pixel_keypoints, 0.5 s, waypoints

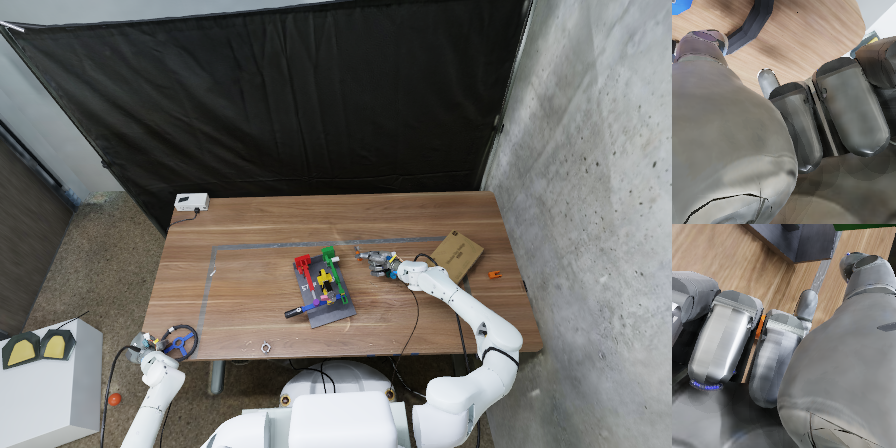R 86 126 1460, -97 5 25, -25 -11 -96, 28, tips -42 -145 232, -40 -182 233, -13 -144 130, 6 -146 130, 25 -150 123. L -630 417 1363, 5 32 95, -98 -14 11, 34, tips -37 141 236, -37 183 236, -12 143 138, 9 144 134, 28 149 125. Camera 1391, -2 -56 -83

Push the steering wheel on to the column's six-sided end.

R554548500524549504521549496t500500500i500500500 L311670526323671524334674524i500500500r500500500l500500500
